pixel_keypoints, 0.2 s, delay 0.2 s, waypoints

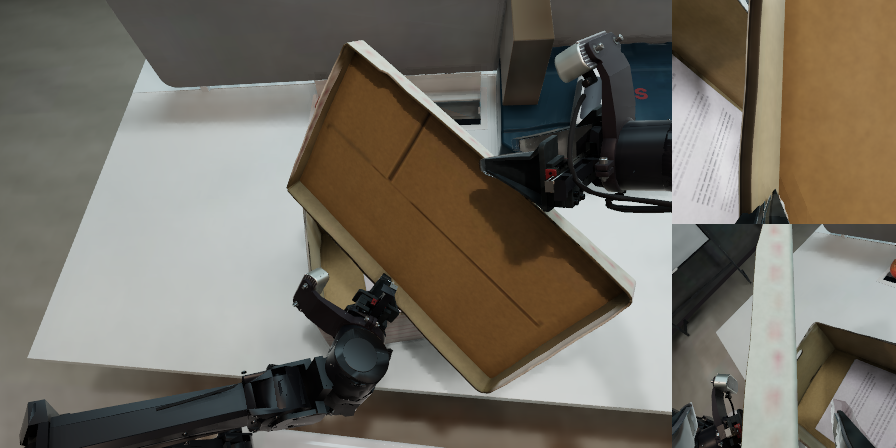R 176 -68 495, -70 -11 71, 69 -38 62, 71. L 68 82 703, 36 -63 69, 32 -61 -73, 3. Camera 879, -19 -48 -86

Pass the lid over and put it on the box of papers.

R776410559629419555671380541 L519688497550581501546592496
